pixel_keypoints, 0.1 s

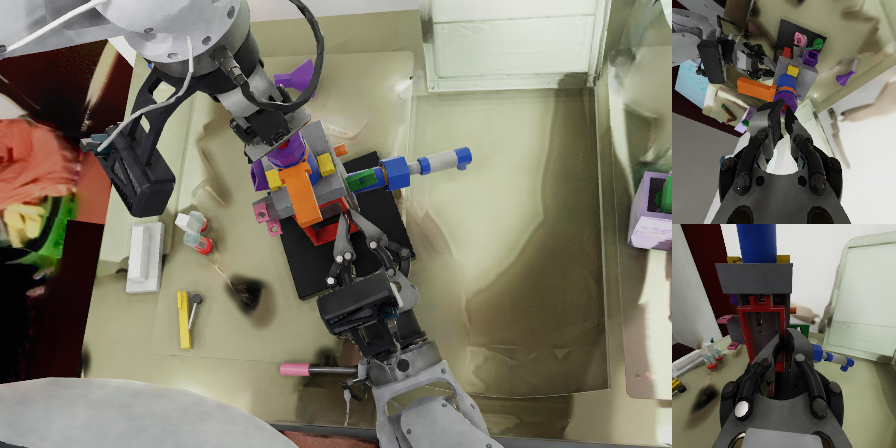R 14 -8 771, -35 -93 12, 93 -36 -9, 4. L -51 -79 624, 27 35 90, -55 -71 44, 0. Camera 847, -23 -33 -92

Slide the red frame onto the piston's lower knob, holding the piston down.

R552642504503487505520477506
